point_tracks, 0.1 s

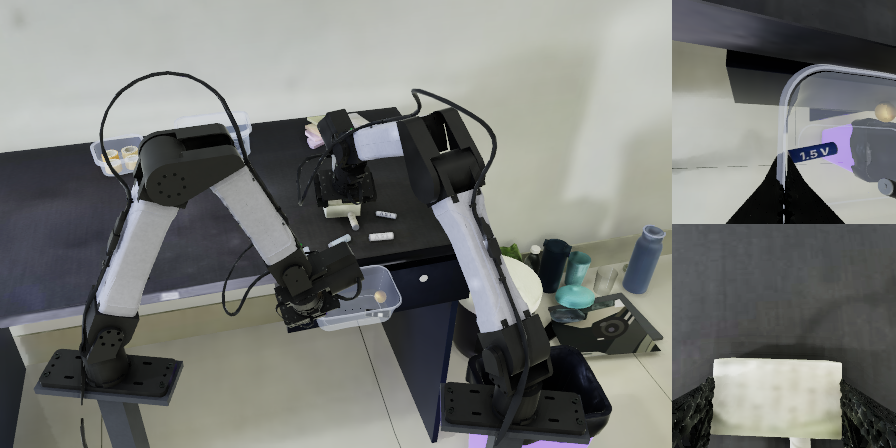R 13 -50 1389, -9 36 93, 99 -10 13, 74. L -45 156 1233, 5 28 96, 94 -33 5, 1. Camera 819, 0 -80 -60
0: (348.1, 176.1, 1.278)
1: (320.0, 202.6, 1.383)
2: (363.9, 198.3, 1.396)
10: (305.9, 296.1, 1.118)
11: (317.4, 305.3, 1.234)
12: (306.6, 309.1, 1.233)

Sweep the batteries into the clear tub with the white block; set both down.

0: (350.4, 188.7, 1.241)
1: (326.0, 215.0, 1.347)
2: (362.0, 211.6, 1.357)
10: (306.0, 296.1, 1.118)
11: (317.1, 305.4, 1.234)
12: (307.0, 309.0, 1.233)
